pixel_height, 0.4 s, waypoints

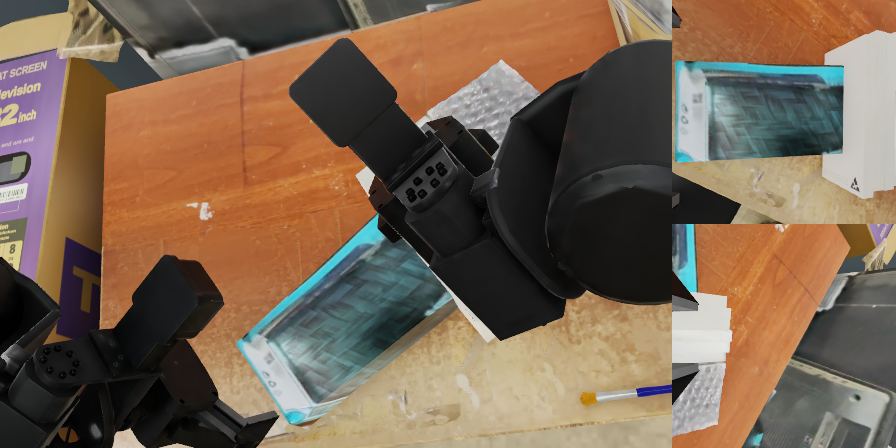R -105 552 255, -31 74 60, 80 -14 58, 40. L -281 638 114, 34 91 25, 59 0 -80, 107. Camera 739, -28 90 34, 96 29 0

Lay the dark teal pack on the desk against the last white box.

done
